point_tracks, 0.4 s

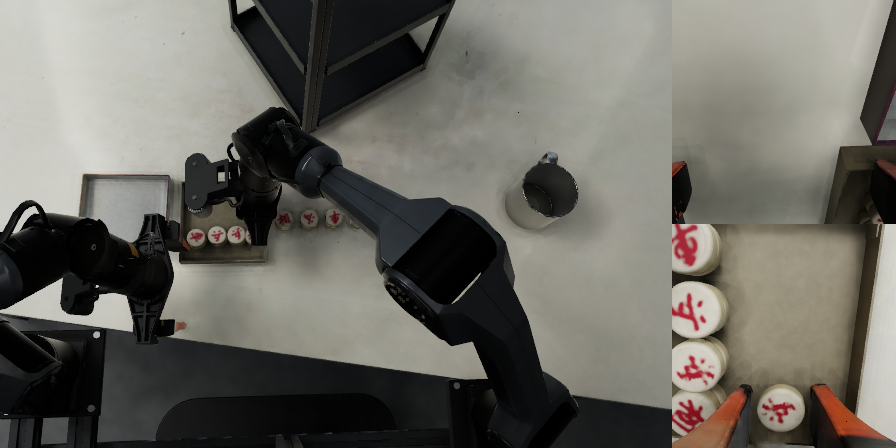R -123 -26 875, -21 31 93, -7 -95 30, 35. L -219 85 820, 22 24 94, -1 -97 25, 100. Camera 858, 9 -28 -96
0: (259.5, 175.1, 0.764)
1: (252.6, 224.2, 0.867)
2: (251.6, 189.0, 0.883)
10: (128.2, 271.4, 0.707)
11: (178.7, 243.6, 0.835)
12: (174.1, 330.3, 0.805)

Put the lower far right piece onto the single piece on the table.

0: (258.5, 172.5, 0.755)
1: (251.4, 216.0, 0.861)
2: (250.9, 193.1, 0.871)
